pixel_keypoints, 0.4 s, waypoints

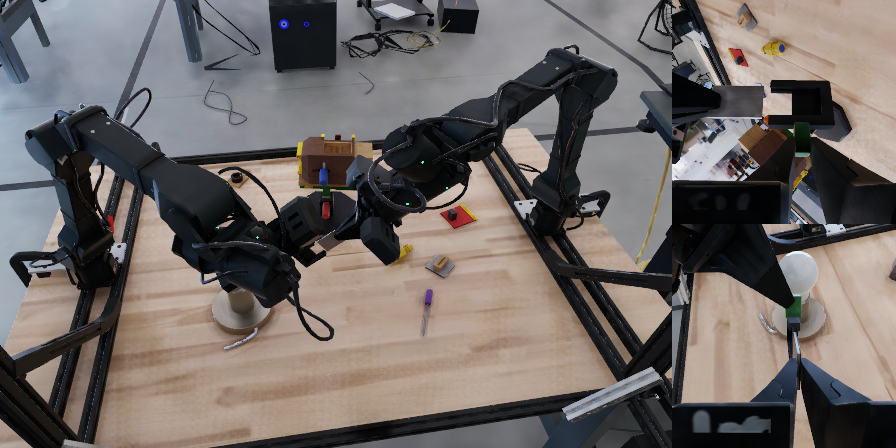R 9 16 728, -76 49 42, 3 -61 79, 2. L -68 30 732, 47 0 88, -77 50 41, 9. Camera 726, 0 -73 -69

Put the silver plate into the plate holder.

R566459503503524506503514500 L408534500452533497462524502
